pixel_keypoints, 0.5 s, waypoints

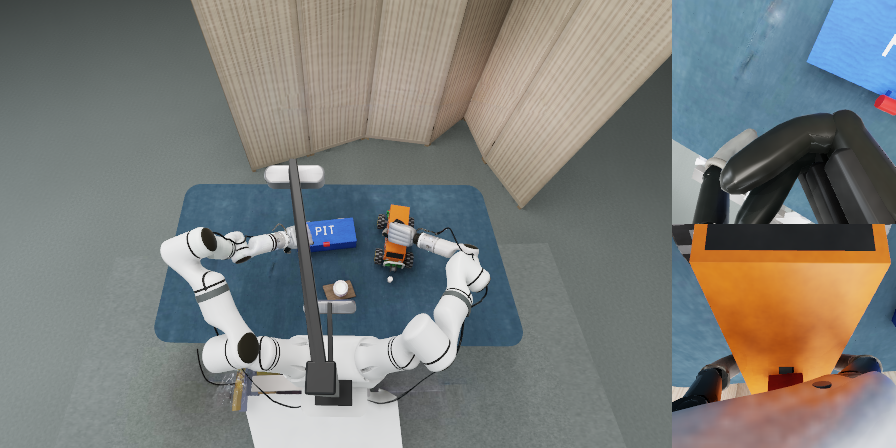R 254 32 1307, 9 -4 100, -98 -15 8, 78, tips -4 76 142, -13 144 153, -14 79 81, -30 80 71, -46 83 61. L -148 91 1205, -16 55 82, 86 -33 38, 51, tips 2 83 132, 20 130 150, 18 80 81, 34 81 71, 54 79 71. Camera 1288, -1 -48 -88

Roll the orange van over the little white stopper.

R564520494571519495551515495t500500500i500499500l500500500 L463511500471530502452542498t500500500r500500500l500500500
